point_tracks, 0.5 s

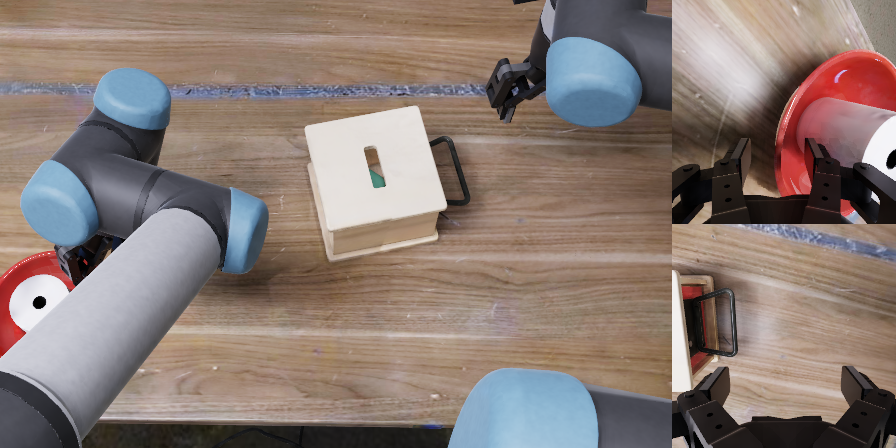R 239 -135 977, 0 40 92, 98 -20 8, 85. L -294 59 1059, -31 65 69, -63 40 -66, 43. Camera 1046, 0 -40 -92
0: (569.7, 44.4, 0.867)
1: (500.0, 114.8, 0.972)
2: (587.0, 97.9, 0.981)
10: (113.2, 207.4, 0.976)
11: (79.7, 282.4, 1.039)
12: (120.7, 260.5, 1.080)

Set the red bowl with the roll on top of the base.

0: (569.5, 44.3, 0.867)
1: (499.8, 114.8, 0.972)
2: (586.9, 97.9, 0.981)
10: (110.2, 202.8, 0.965)
11: (91.0, 271.2, 1.041)
12: (104.4, 264.2, 1.054)
